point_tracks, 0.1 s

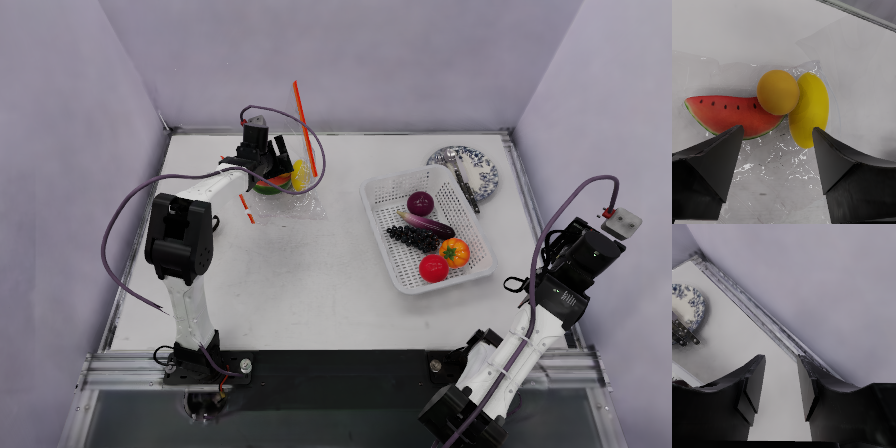R 499 50 779, 66 -39 64, 71 60 -37, 34. L -172 -159 1074, 8 -32 95, 95 -27 -17, 77. Camera 944, -1 -52 -86
0: (562.0, 276.1, 0.702)
1: (565.9, 240.0, 0.789)
2: (590.8, 256.3, 0.769)
10: (264.5, 176.2, 0.960)
11: (291.3, 162.9, 1.065)
12: (259.8, 172.9, 1.082)

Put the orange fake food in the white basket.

0: (561.9, 276.2, 0.703)
1: (565.8, 240.0, 0.789)
2: (590.9, 256.3, 0.769)
10: (266.2, 174.7, 0.972)
11: (291.0, 160.5, 1.077)
12: (260.6, 171.9, 1.093)
